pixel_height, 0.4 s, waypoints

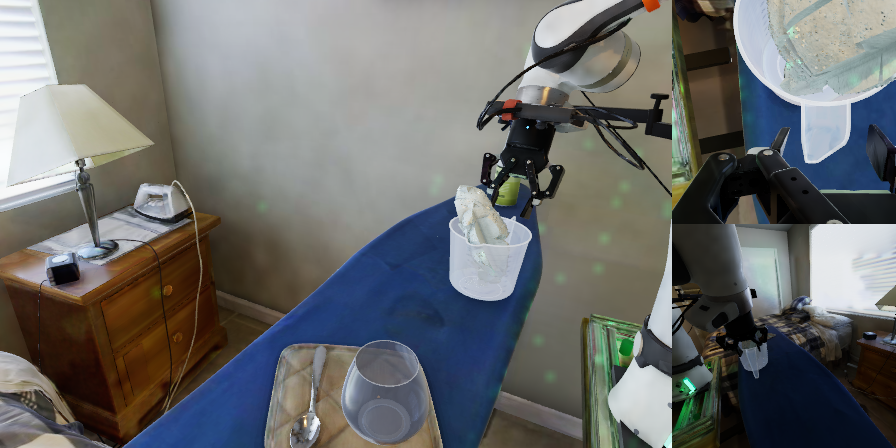R 320 301 747, -26 91 -32, -79 -1 61, 61. Camera 425, 0 41 91, 100 -1 0

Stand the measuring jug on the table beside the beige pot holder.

R507219107500500499459
